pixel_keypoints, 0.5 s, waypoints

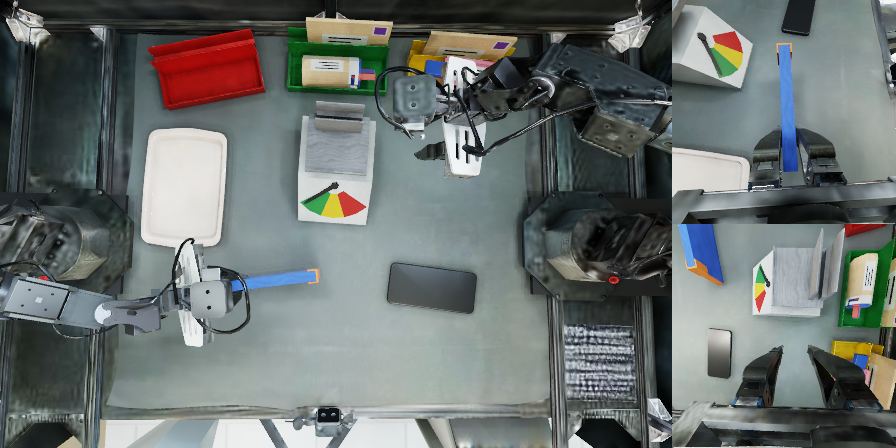R 130 -130 561, -38 8 92, -1 -100 9, 35. L -161 104 635, 63 -2 78, 12 99 -7, 17. Camera 705, 2 -7 -100

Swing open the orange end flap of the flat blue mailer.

R604421510552476502550420502 L342606500409598501407580499
